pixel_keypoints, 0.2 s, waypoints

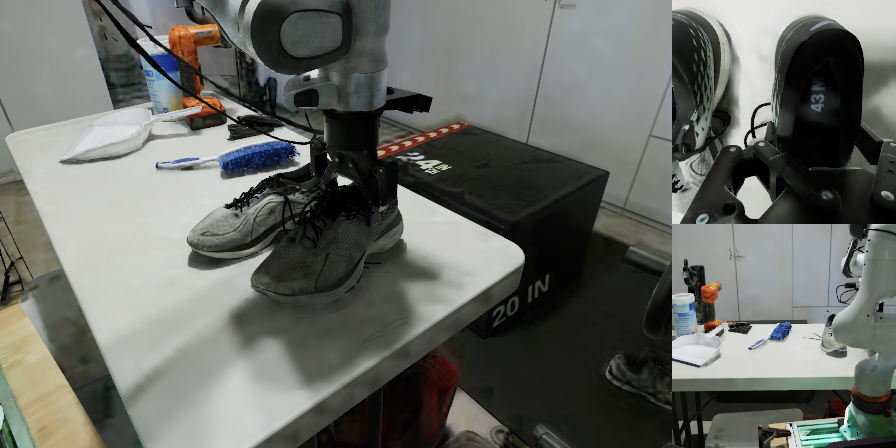R 23 -17 690, 1 84 54, 72 37 -58, 80. Camera 449, -3 -84 -54

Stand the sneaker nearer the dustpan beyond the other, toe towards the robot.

R515386516502485499531506532
